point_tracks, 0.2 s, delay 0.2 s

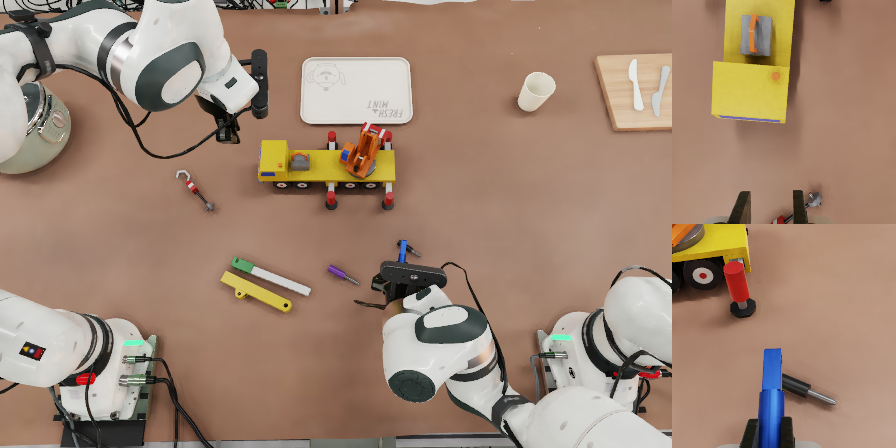R 146 98 984, 9 -43 90, 99 14 -3, 16. L -207 -184 896, 1 35 94, 7 93 -35, 28. Camera 1033, -1 -35 -94
0: (404.2, 299.6, 0.876)
1: (393.5, 266.9, 0.984)
2: (409.5, 269.2, 0.983)
10: (218.6, 96.4, 0.784)
11: (233.7, 143.4, 0.888)
12: (234.0, 123.1, 0.905)

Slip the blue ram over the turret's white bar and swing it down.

0: (405.2, 299.7, 0.875)
1: (398.1, 268.5, 0.984)
2: (407.0, 269.8, 0.984)
10: (218.7, 96.2, 0.784)
11: (233.7, 143.1, 0.888)
12: (234.0, 123.0, 0.904)
